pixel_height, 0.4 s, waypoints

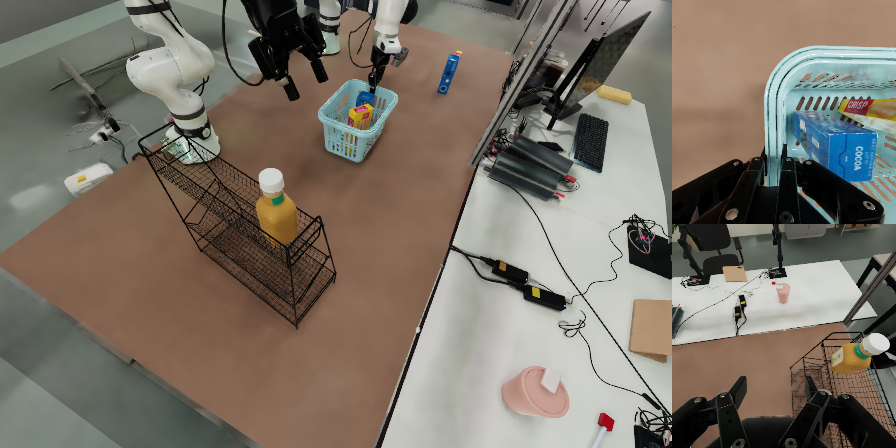R -27 306 519, 46 83 -33, -59 1 -80, 76. L 209 700 1204, -4 100 -8, -45 -9 -89, 19. Camera 865, 6 81 58, 100 -7 0

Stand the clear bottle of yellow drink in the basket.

R259145564502525504501 L373090164500500500481
